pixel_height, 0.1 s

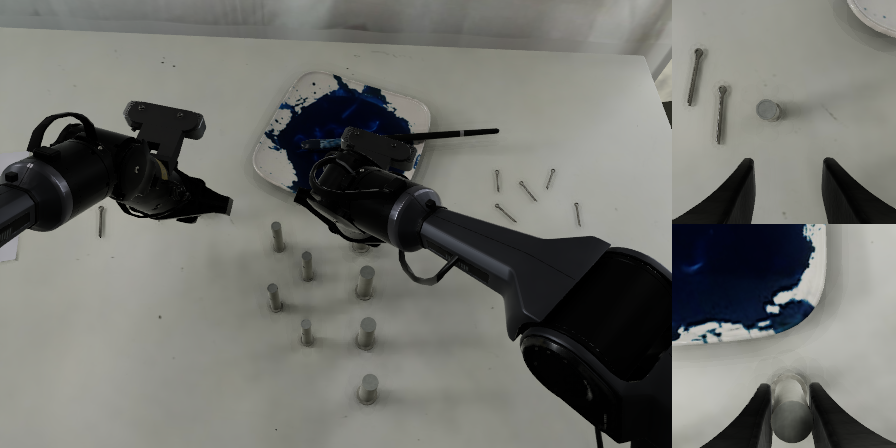R 48 651 362, 14 93 33, 93 -1 -37, 19. L -189 620 378, 7 93 37, 98 1 -22, 34. Camera 716, 1 87 49, 100 -2 0

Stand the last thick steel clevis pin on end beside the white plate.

R364226064500500500488 L183192093501499499499
